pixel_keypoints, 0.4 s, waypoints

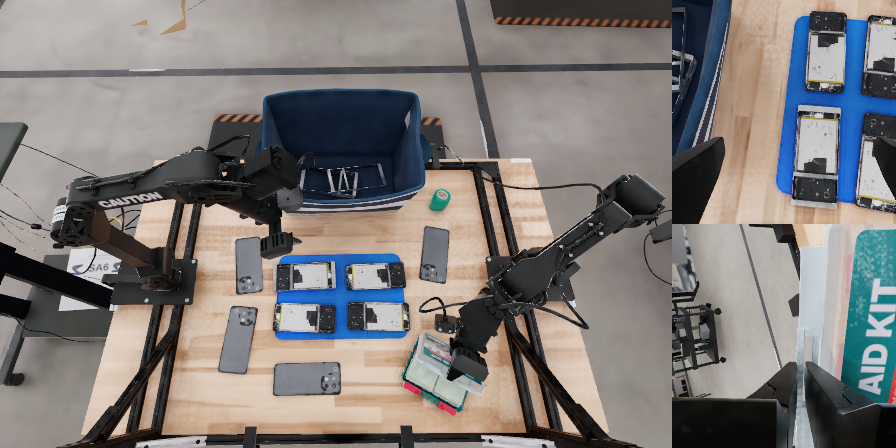R 242 313 715, -36 90 26, 30 -15 94, 4. L -86 -2 725, 50 29 82, 13 91 -40, 79. Camera 928, -1 -42 -91

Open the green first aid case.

R647621547624701501623698493 L415526620450581606449518605
